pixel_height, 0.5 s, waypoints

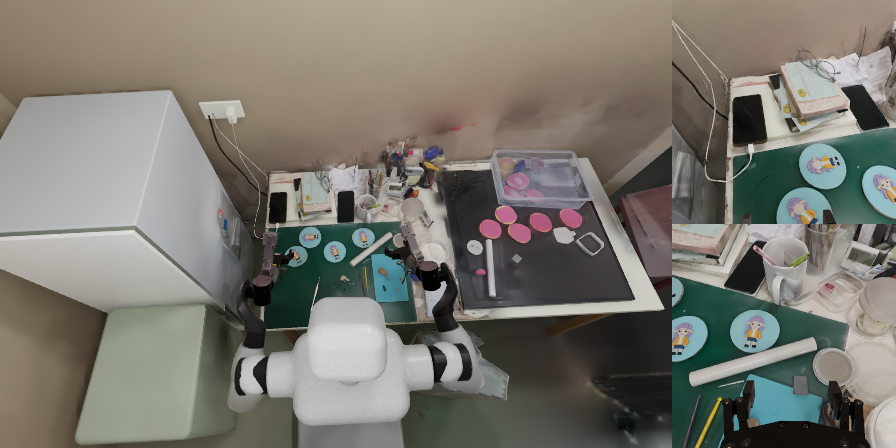R 203 1206 558, -27 65 71, 94 0 35, 71. L -242 1193 537, 7 59 81, 99 2 -10, 71. Camera 1364, -2 88 48, 100 2 0

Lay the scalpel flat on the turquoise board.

R386252141489459492491
